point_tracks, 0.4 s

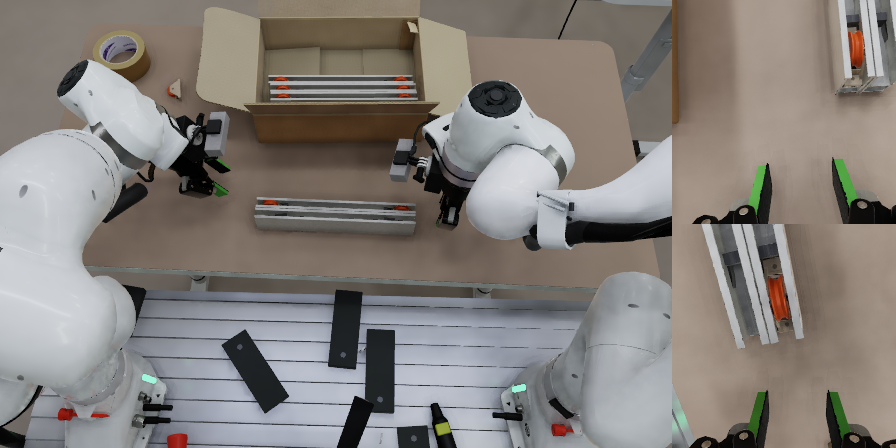R 204 -22 1095, -3 43 90, 23 -87 43, 46. L -221 -85 1125, 49 38 79, -1 90 -43, 49. Camera 1026, 0 -43 -90
0: (459.7, 180.0, 0.986)
1: (442.6, 227.6, 1.080)
2: (448.0, 197.0, 1.109)
10: (177.3, 149.7, 1.030)
11: (219.2, 195.6, 1.110)
12: (222.7, 164.6, 1.139)

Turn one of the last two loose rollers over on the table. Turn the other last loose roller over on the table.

0: (473.9, 185.1, 0.979)
1: (455.9, 237.4, 1.069)
2: (469.8, 199.1, 1.103)
10: (156.9, 125.1, 1.053)
11: (201.4, 174.6, 1.126)
12: (205.3, 137.3, 1.164)
